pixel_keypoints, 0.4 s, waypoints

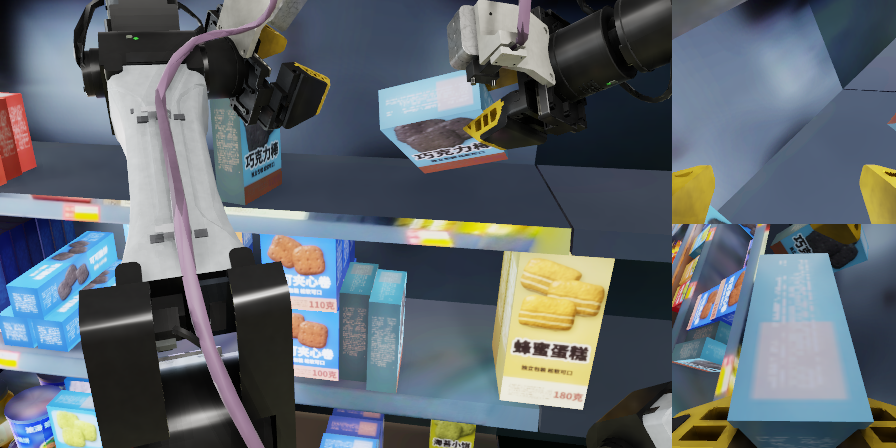R 129 -108 514, -63 21 74, -2 -97 25, 34. L -41 -169 587, 72 -22 66, 60 67 -43, 74. Camera 487, 0 -93 -38

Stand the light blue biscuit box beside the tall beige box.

R746319453620420471633367484 L318255479433307537362271528
